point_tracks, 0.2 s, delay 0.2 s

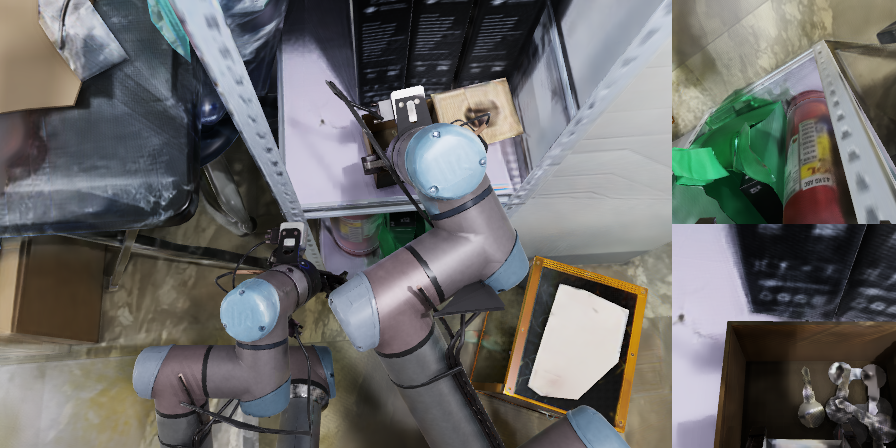R 104 -110 812, -3 -15 99, 98 -21 0, 46. L -24 76 968, 31 -14 94, -85 -47 21, 87. Camera 1555, -6 -29 -96
0: (414.6, 156.6, 0.694)
1: (380.9, 159.5, 0.813)
2: (421.0, 150.7, 0.812)
10: (299.5, 279.4, 0.856)
11: (299.6, 250.3, 0.980)
12: (347.4, 278.0, 0.957)

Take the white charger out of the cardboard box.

0: (422.8, 158.7, 0.650)
1: (387.6, 146.8, 0.764)
2: (421.3, 139.6, 0.764)
